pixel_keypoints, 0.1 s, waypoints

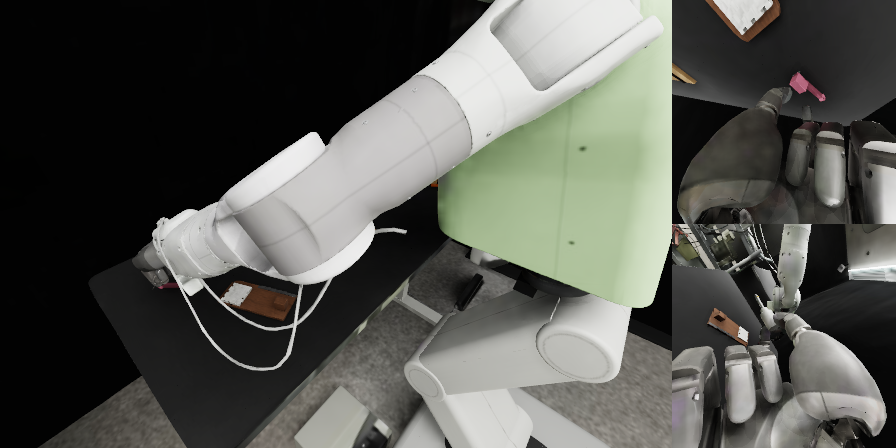R -31 -72 701, -34 57 -75, 35 -67 -66, 15, tips -42 -84 194, -41 -106 195, -24 -79 96, -4 -83 91, 16 -88 80. L -349 109 705, -8 64 76, -99 -11 -1, 29, tips -45 75 197, -44 112 197, -25 76 99, -5 79 94, 14 82 85. Camera 564, 0 -82 -57

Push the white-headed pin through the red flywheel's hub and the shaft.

R488375506471435563475431574t500500500i500500500 L330524501336570500360573500t500500500i500499500r500500500
